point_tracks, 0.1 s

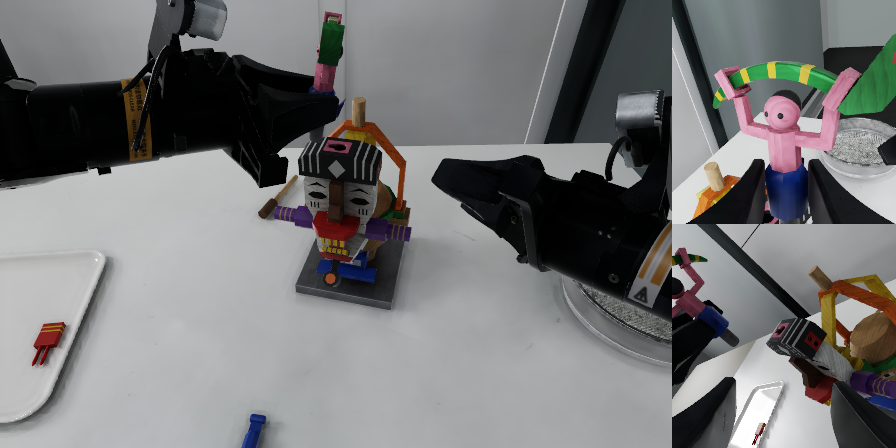R 106 -28 369, -67 -39 64, 56 31 77, 50. L -18 -103 381, 87 -21 44, 46 67 -58, 23. Camera 470, -1 -76 -65
0: (627.5, 252.6, 0.293)
1: (451.6, 171.8, 0.342)
2: (481.3, 203.8, 0.396)
10: (164.3, 115.0, 0.328)
11: (326.0, 113.3, 0.368)
12: (303.5, 86.5, 0.394)

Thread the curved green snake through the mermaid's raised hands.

0: (626.6, 246.5, 0.292)
1: (450.9, 164.8, 0.341)
2: (480.5, 197.6, 0.395)
10: (182.1, 97.8, 0.353)
11: (331.9, 83.2, 0.383)
12: (323.3, 71.5, 0.396)
